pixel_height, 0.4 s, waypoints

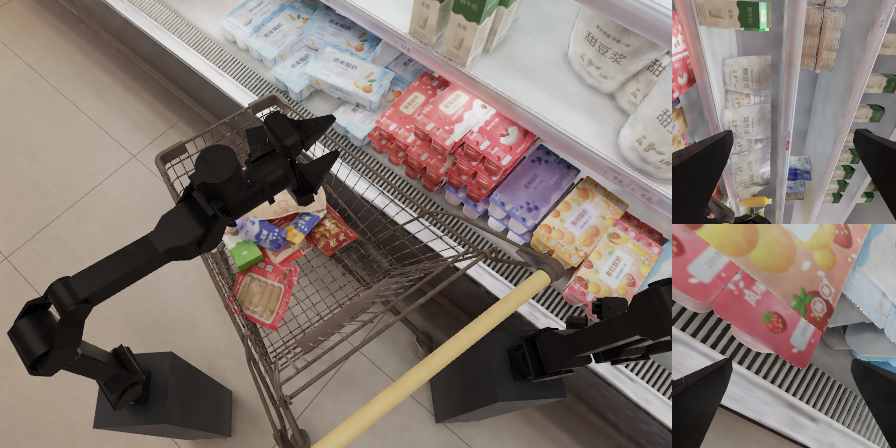R 636 1093 273, 46 78 44, 89 -42 -19, 85. L -7 613 444, 82 -6 57, -7 -100 -1, 86. Camera 1206, 0 90 44, 100 0 0

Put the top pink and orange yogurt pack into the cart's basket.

R608327083501498499501 L331139593500500500499
